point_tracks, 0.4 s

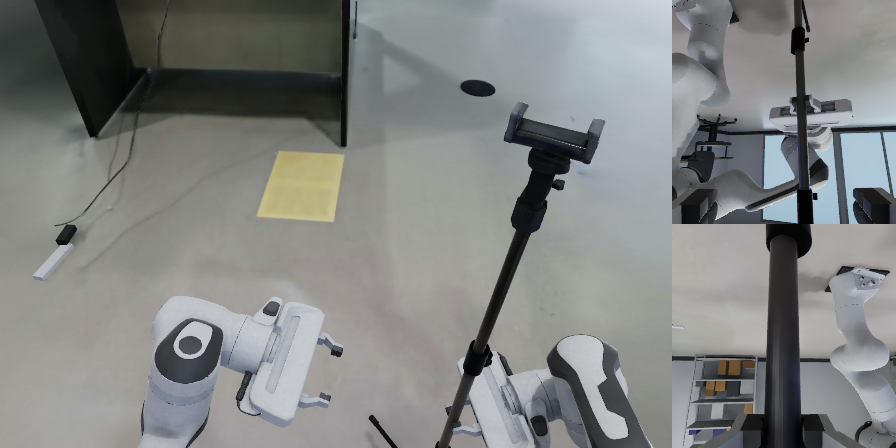R 213 348 849, -95 29 8, 15 68 -72, 20. L -10 243 769, 94 34 1, 23 -67 71, 77. Camera 1276, 0 -73 -69
0: (520.9, 400.9, 0.840)
1: (451.3, 407.8, 0.864)
2: (458.7, 429.5, 0.835)
10: (260.0, 349.2, 0.768)
11: (336.8, 348.4, 0.803)
12: (322.4, 401.9, 0.735)

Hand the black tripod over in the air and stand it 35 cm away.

0: (551.0, 402.6, 0.844)
1: (481.9, 412.1, 0.864)
2: (488.8, 429.4, 0.841)
10: (259.6, 349.1, 0.770)
11: (336.1, 347.8, 0.806)
12: (321.9, 401.5, 0.737)
